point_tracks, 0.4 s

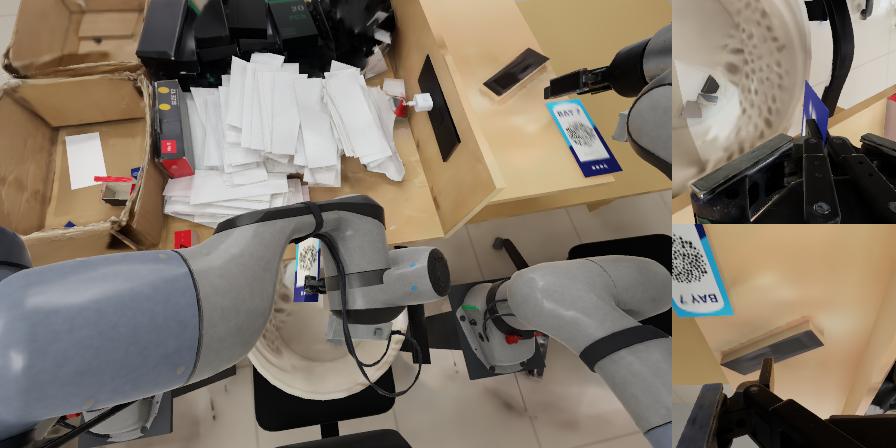R 427 -243 595, -10 -16 98, -99 13 -8, 88. L -53 144 724, -58 23 78, -81 -21 -54, 2. Camera 852, 5 -34 -94
0: (633.7, 71.5, 0.478)
1: (595.5, 88.6, 0.600)
2: (540.7, 94.6, 0.591)
10: (344.7, 284.2, 0.631)
11: (308.1, 288.0, 0.718)
12: (316.6, 289.0, 0.730)

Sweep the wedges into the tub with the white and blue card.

10: (353.9, 286.1, 0.669)
11: (311.8, 274.8, 0.745)
12: (317.5, 277.6, 0.759)
